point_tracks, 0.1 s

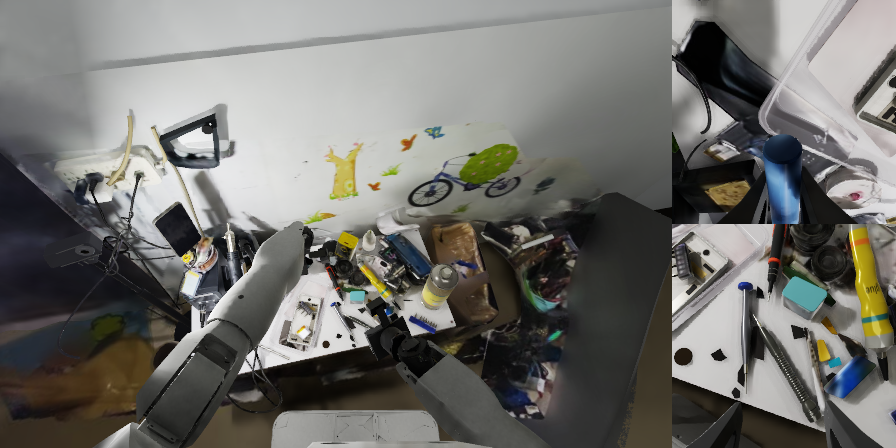R 105 273 883, -30 -3 95, 86 -43 26, 50. L -136 146 1015, -18 52 83, 24 85 -48, 19. Base. Camera 1023, 0 -51 -86
0: (397.1, 343.3, 0.768)
1: (364.6, 333.4, 0.874)
2: (386.5, 320.0, 0.892)
10: (294.7, 254.3, 0.915)
11: (292.6, 277.6, 1.006)
12: (290.5, 266.0, 1.024)
base: (0.000, 0.000, 0.000)

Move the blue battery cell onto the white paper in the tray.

0: (397.2, 343.3, 0.768)
1: (364.4, 333.5, 0.874)
2: (386.6, 319.9, 0.892)
10: (303.4, 258.8, 0.910)
11: (299.6, 278.9, 1.006)
12: (299.2, 271.3, 1.018)
